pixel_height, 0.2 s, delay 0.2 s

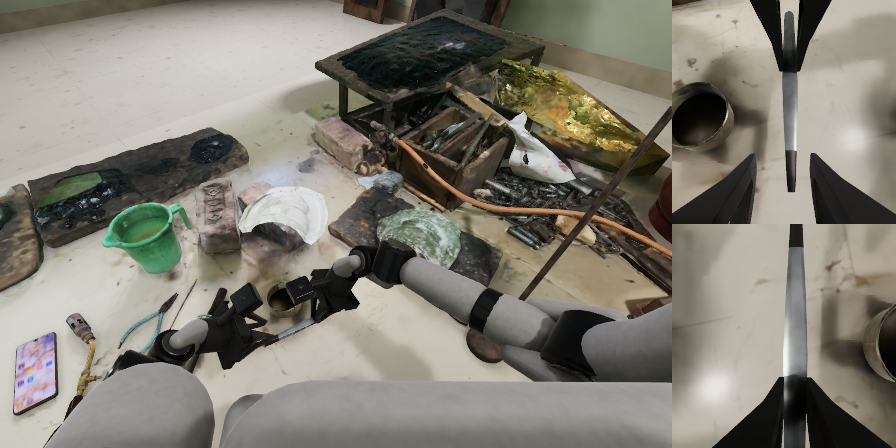R -40 647 348, -44 86 -26, -49 1 87, 14. L -139 611 298, 66 65 39, 50 1 -86, 33. Base. Camera 741, 0 72 69, 100 0 0

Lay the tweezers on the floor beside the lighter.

R317316095500500500486 L276335111499501499501 B500500500
